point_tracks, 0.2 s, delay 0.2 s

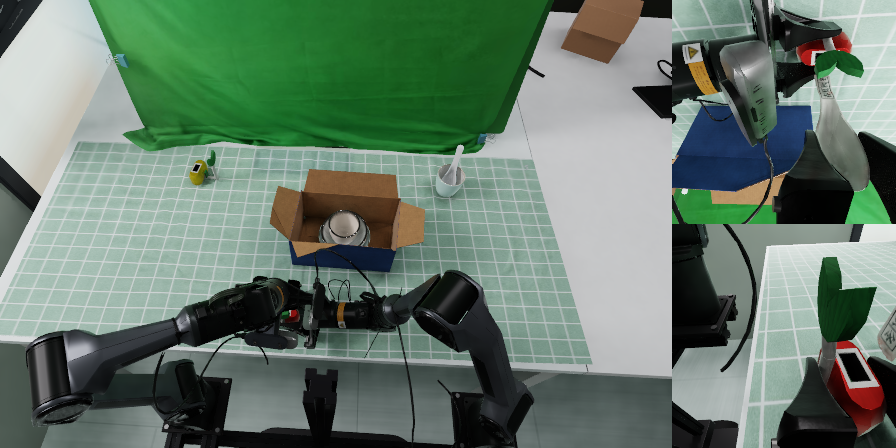R -115 206 937, -94 7 32, 11 -85 52, 43. L -110 132 831, 5 3 100, -99 -11 6, 37. Camera 938, 3 -52 -85
0: (335.2, 314.8, 0.898)
1: (282.7, 328.5, 0.920)
2: (287.5, 302.0, 0.953)
10: (268.3, 298.5, 0.712)
11: (267.4, 288.0, 0.833)
12: (295.1, 291.5, 0.830)

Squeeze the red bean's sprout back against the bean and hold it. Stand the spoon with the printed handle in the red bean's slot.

0: (333.7, 313.5, 0.901)
1: (281.7, 325.0, 0.926)
2: (286.4, 301.3, 0.955)
10: (266.9, 298.8, 0.714)
11: (266.5, 288.4, 0.835)
12: (290.9, 291.4, 0.833)
